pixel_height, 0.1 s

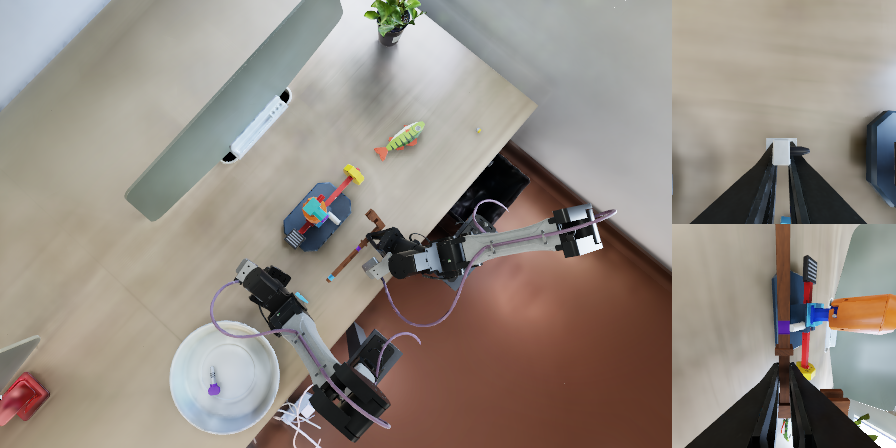R 92 1062 70, -67 66 34, -49 -74 46, 10. L -206 1113 -33, -44 84 32, 57 -2 82, 10. Camera 1176, 0 100 10, 100 0 0

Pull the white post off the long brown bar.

R372238114500500500490 L250274063508496515496
